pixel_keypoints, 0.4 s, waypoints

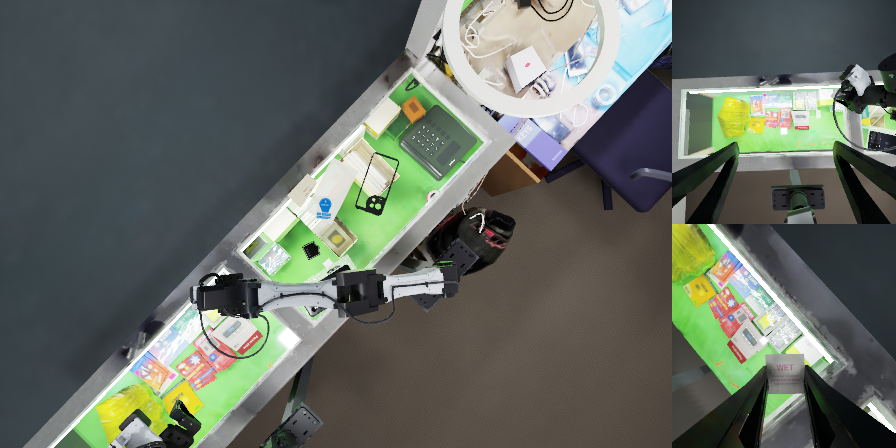R -300 188 1279, -45 12 89, -11 -99 8, 40. L -362 414 995, -35 -31 88, 71 -70 4, 98. Camera 1321, 0 -4 -100

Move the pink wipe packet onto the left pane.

R401609514390619514389592512
